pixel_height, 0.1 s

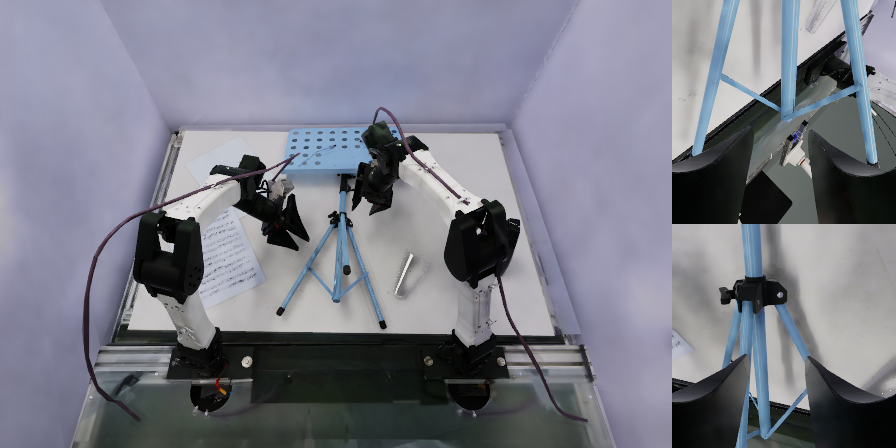R 69 817 535, -28 94 21, 94 31 -12, 46. L -95 812 434, 76 64 -13, 65 -75 12, 45. Camera 957, 0 86 51, 100 0 0

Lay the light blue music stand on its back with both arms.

R364206144500500501499 L300239148501501500501
